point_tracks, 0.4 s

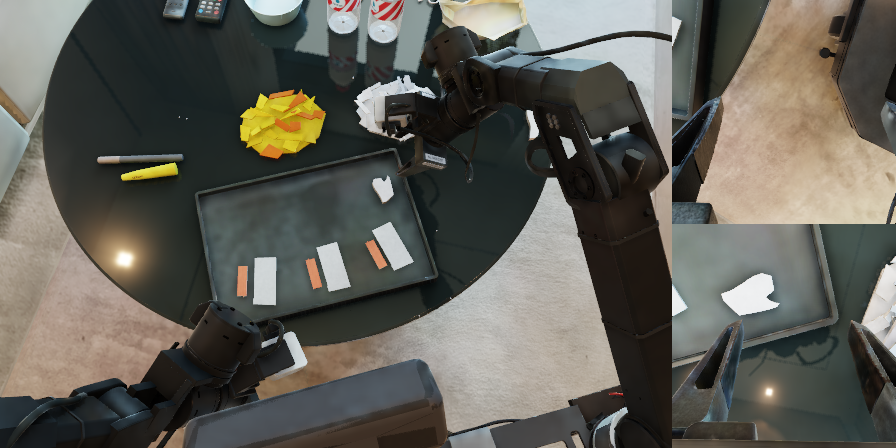R 105 -116 835, -47 29 83, 2 -94 34, 65. L -100 206 689, 31 19 93, 43 84 -31, 99. Camera 819, 0 -35 -94
0: (451.3, 116.1, 0.735)
1: (402.7, 175.4, 0.821)
2: (401.7, 127.7, 0.850)
10: (210.0, 391.6, 0.577)
11: (277.5, 425.3, 0.670)
12: (242.0, 339.9, 0.707)

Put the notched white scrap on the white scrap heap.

0: (447.1, 127.8, 0.738)
1: (403.2, 190.0, 0.822)
2: (395.6, 141.9, 0.851)
10: (210.0, 391.5, 0.577)
11: (277.6, 425.5, 0.670)
12: (242.1, 339.6, 0.707)
